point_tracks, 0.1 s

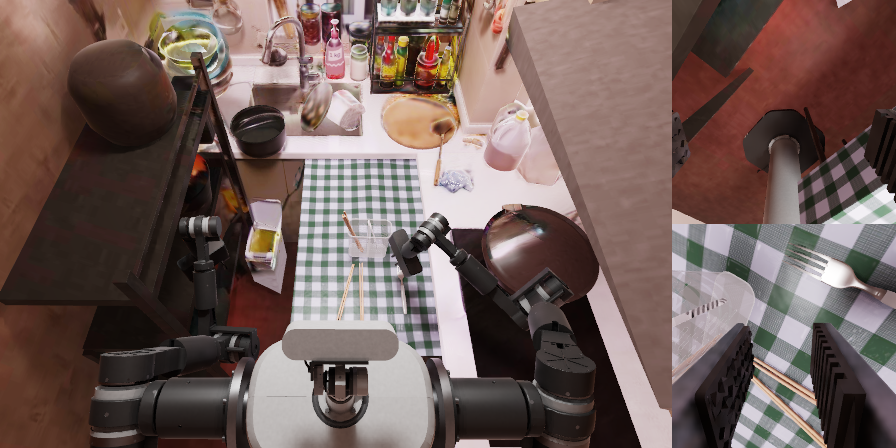R 210 123 1395, -9 26 96, 38 90 -21, 25. L -411 165 1351, 1 55 84, 76 -55 35, 80. Camera 1359, -1 -56 -83
0: (406.0, 252.9, 1.279)
1: (394.4, 253.6, 1.400)
2: (399.8, 265.6, 1.390)
10: (202.7, 256.2, 1.251)
11: (225.7, 264.8, 1.369)
12: (199.8, 282.5, 1.333)

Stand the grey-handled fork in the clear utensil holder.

0: (406.6, 273.1, 1.291)
1: (397.5, 268.7, 1.413)
2: (406.4, 278.0, 1.407)
